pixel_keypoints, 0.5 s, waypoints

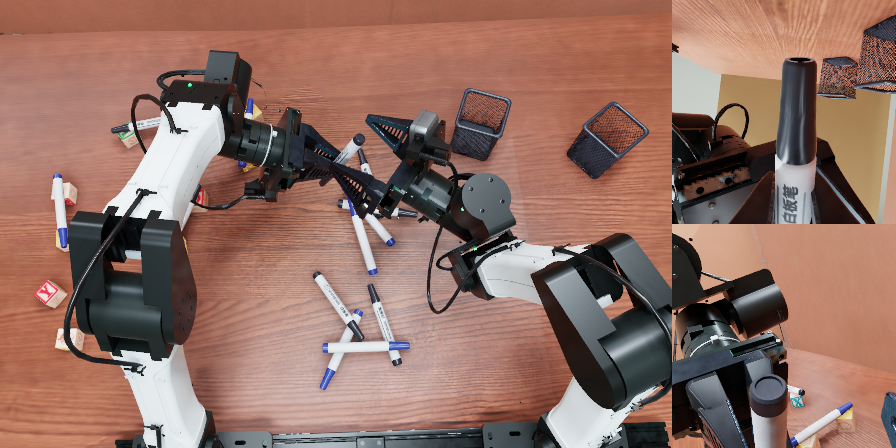R 28 -102 750, -84 -54 8, 49 -68 54, 100. L 2 -83 787, 92 20 34, 3 -90 44, 14. Camera 896, -3 -35 -94

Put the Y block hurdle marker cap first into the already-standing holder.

R591461499494430501537352503 L419379499502398497502425500
